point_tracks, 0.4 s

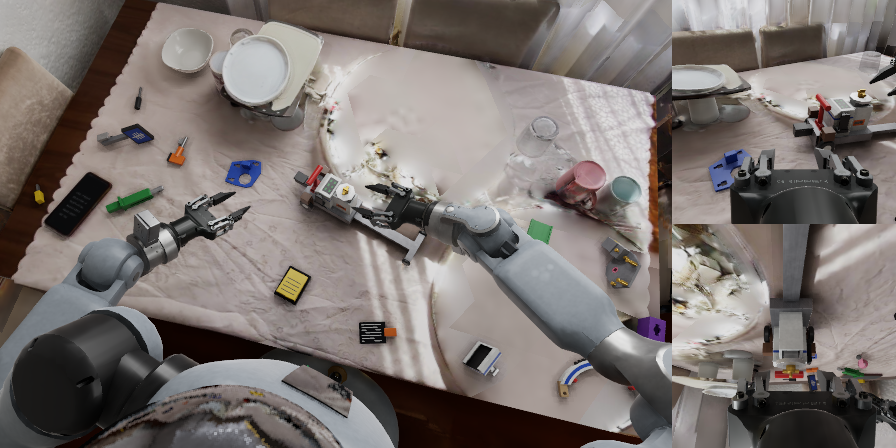R 58 -57 962, -74 -25 63, -52 80 -29, 57. L -214 -51 963, 63 -44 64, 72 64 -27, 49. Camera 1011, 0 -35 -94
0: (408.0, 210.9, 0.887)
1: (371.0, 184.8, 0.974)
2: (353.5, 211.9, 0.951)
10: (193.8, 224.8, 0.887)
11: (249.7, 210.7, 0.954)
12: (229.3, 191.3, 0.972)

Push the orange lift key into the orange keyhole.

0: (408.8, 210.4, 0.886)
1: (371.7, 184.2, 0.972)
2: (354.1, 211.4, 0.950)
10: (178.2, 214.1, 0.893)
11: (233.4, 200.0, 0.968)
12: (209.3, 181.6, 0.987)
